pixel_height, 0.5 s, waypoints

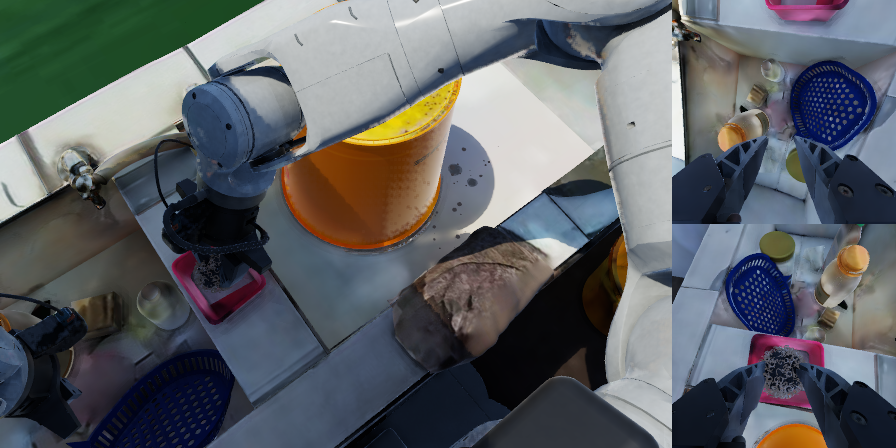R -153 643 216, -30 91 -30, -70 0 71, 39. L -318 615 77, -15 98 13, 71 19 -67, 31. Camera 725, 0 92 39, 100 0 0

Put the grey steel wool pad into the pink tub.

R222276046500501501461 L053376109500500500501
